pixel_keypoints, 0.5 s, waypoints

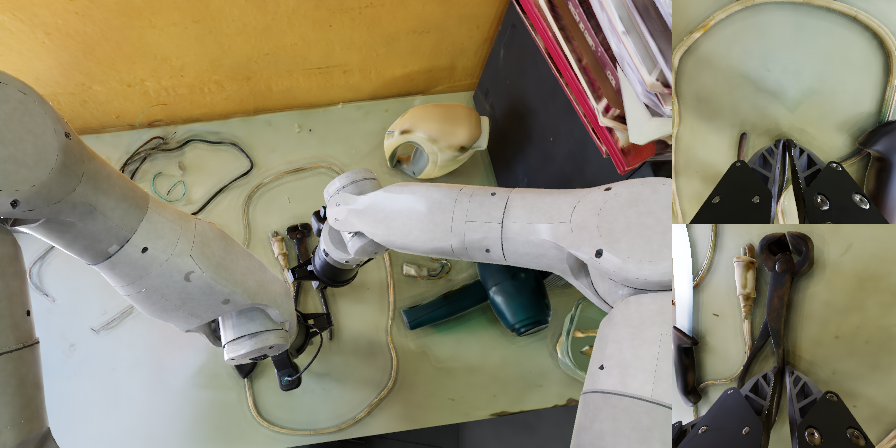R -25 113 805, -26 48 84, 89 -21 40, 8. L -62 194 772, 14 37 92, -96 29 2, 5. Camera 799, 0 -40 -91

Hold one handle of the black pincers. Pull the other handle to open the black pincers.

R504548485481594490491590486 L446649485458668488470663488
